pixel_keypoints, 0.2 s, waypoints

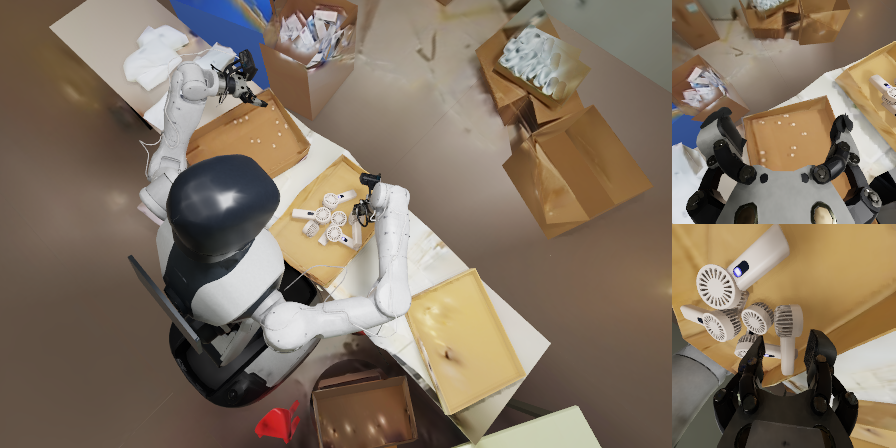R 93 -37 1395, -30 16 94, 95 16 28, 58. L -258 -472 1340, 78 -12 62, 34 90 -26, 120. Camera 1423, 0 -29 -96

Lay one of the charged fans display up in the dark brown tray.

R533482534512489533529493530
